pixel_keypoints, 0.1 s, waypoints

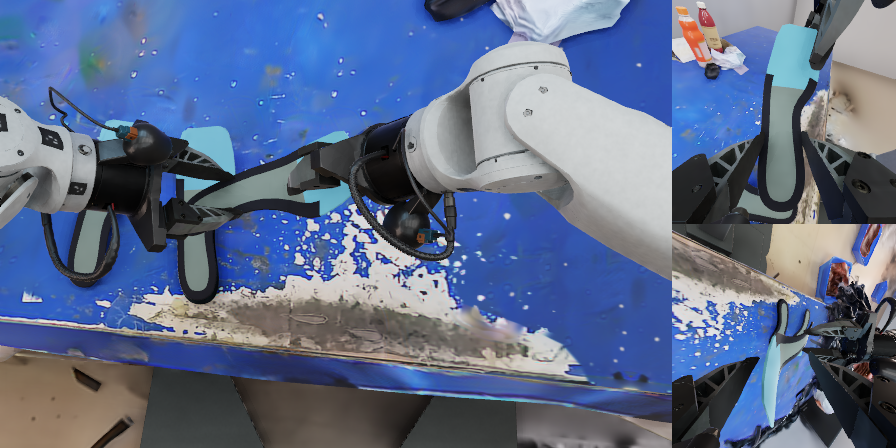R -16 -38 729, -61 15 78, -79 -3 -61, 70. L -117 -33 775, 77 10 63, 25 86 -44, 49. Camera 927, 0 -31 -95

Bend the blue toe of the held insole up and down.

R563409499519450501448441497 L301430507407451518401423493
